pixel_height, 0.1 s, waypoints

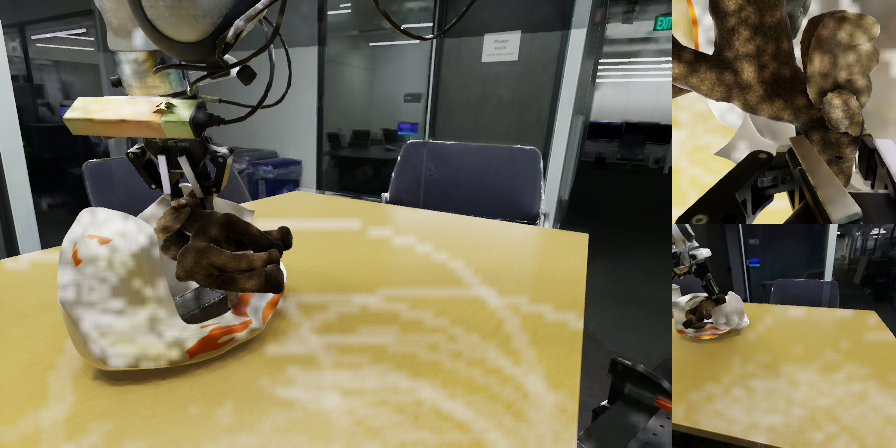R -195 133 564, 5 94 34, -99 0 13, 33. Camera 275, 1 26 97, 100 -3 0

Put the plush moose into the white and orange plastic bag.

R185219124501499503467
